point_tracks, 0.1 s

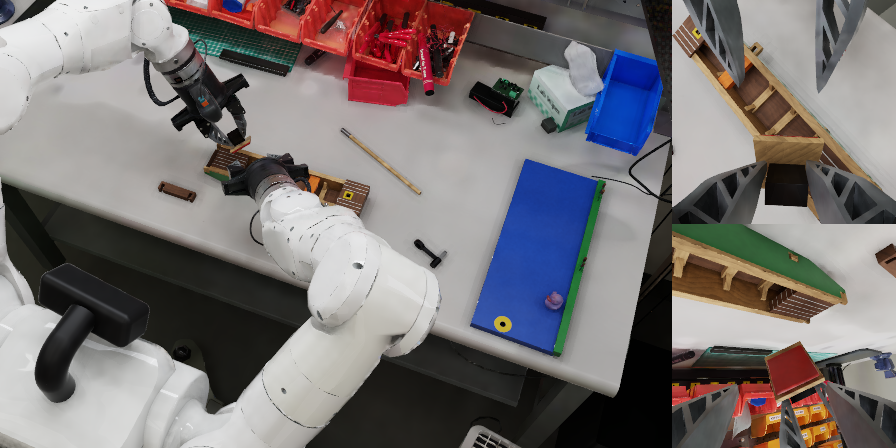R -147 -118 1279, -32 -42 85, -94 22 -25, 53. L -185 -161 1313, 38 58 72, -85 53 2, 24. Camera 1181, 0 -51 -86
0: (269.6, 182.5, 1.177)
1: (273.2, 153.5, 1.288)
2: (233.1, 161.7, 1.270)
10: (200.7, 88.8, 1.227)
11: (224.5, 142.3, 1.314)
12: (244.7, 129.5, 1.313)

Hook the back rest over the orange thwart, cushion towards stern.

0: (262.4, 184.3, 1.172)
1: (267.8, 150.8, 1.279)
2: (229.4, 164.3, 1.269)
10: (200.5, 88.8, 1.227)
11: (229.8, 138.9, 1.313)
12: (239.0, 133.0, 1.313)
